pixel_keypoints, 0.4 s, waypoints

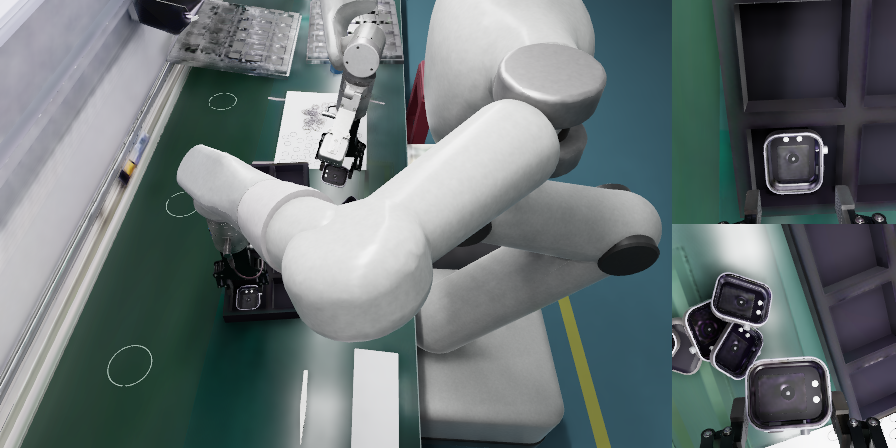R 3 -117 988, -18 67 72, -96 -27 2, 52. L -166 111 887, 0 64 77, 100 -6 5, 48. Camera 818, 0 -64 -77

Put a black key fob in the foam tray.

R507336542501419525477398535 L399531500427589500393593500
